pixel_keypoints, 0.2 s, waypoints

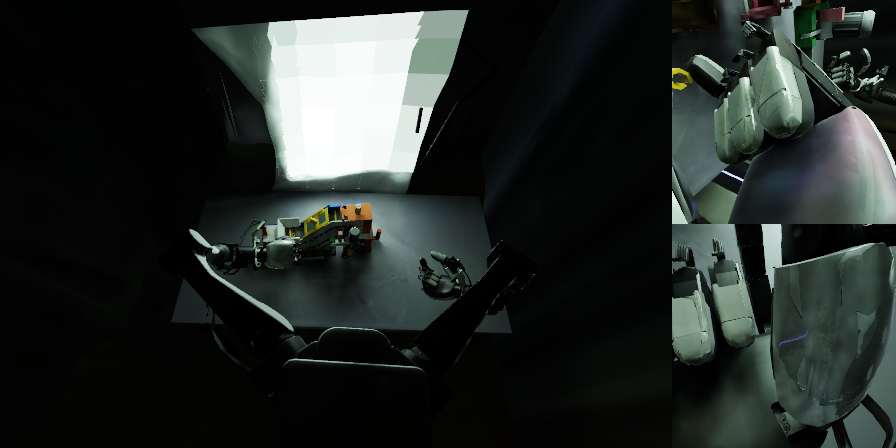R 306 114 1162, -32 -88 35, 55 -47 -69, 32, tips 30 100 74, 32 43 79, 27 73 8, 43 70 -3, 56 69 -17. L -177 99 1236, 10 25 96, 100 -1 -10, 14, tips 27 -88 78, 28 -48 79, 22 -72 17, 38 -71 6, 54 -70 -5. Camera 1221, 2 -54 -84

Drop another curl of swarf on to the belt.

R607602500587555497596547503t500500500i500500500r500500500 L444507489457518491452517491t500500500i500501500m500500500r500500500
